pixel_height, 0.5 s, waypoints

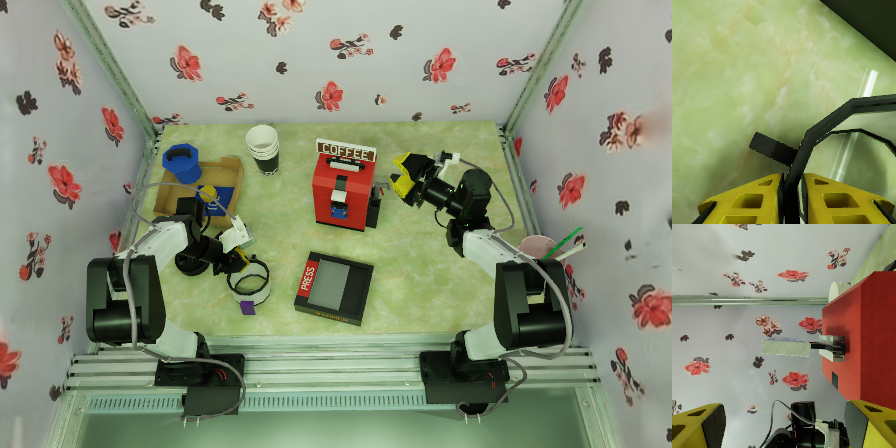R 131 721 547, -80 -1 60, 0 100 2, 60. L -238 922 410, 57 81 9, 41 -19 -89, 10. Camera 985, -1 87 49, 100 1 0

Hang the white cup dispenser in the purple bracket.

R396169265500500500501 L243250111501500499492
